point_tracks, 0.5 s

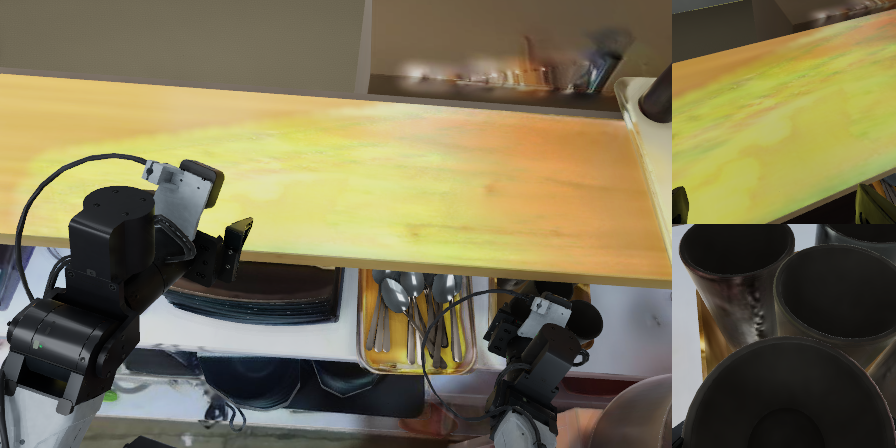R 328 162 900, 30 -43 85, 92 36 -14, 70. L -149 -13 631, 32 -45 83, 92 37 -15, 83. Camera 942, 5 -46 -89
0: (525.6, 362.5, 0.798)
1: (499.7, 307.0, 0.907)
2: (549.8, 327.1, 0.894)
10: (154.0, 264.0, 0.531)
11: (252.0, 228.9, 0.623)
12: (177.3, 197.5, 0.639)

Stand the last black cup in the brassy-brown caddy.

0: (524.6, 362.8, 0.799)
1: (493.9, 305.0, 0.909)
2: (554.3, 329.2, 0.894)
10: (154.0, 264.1, 0.531)
11: (252.0, 229.1, 0.624)
12: (177.3, 197.5, 0.639)
